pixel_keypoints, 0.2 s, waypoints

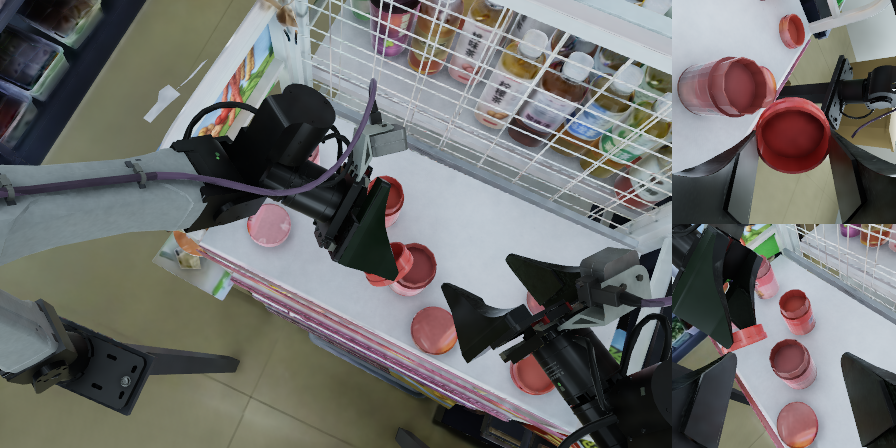R 161 56 534, -46 -78 42, 87 -31 38, 86. L 57 40 600, 86 41 30, 17 32 -93, 56. Camera 732, 0 -28 -96

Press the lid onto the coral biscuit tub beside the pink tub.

R722703490604598434683508424 L472461474574525447568523393
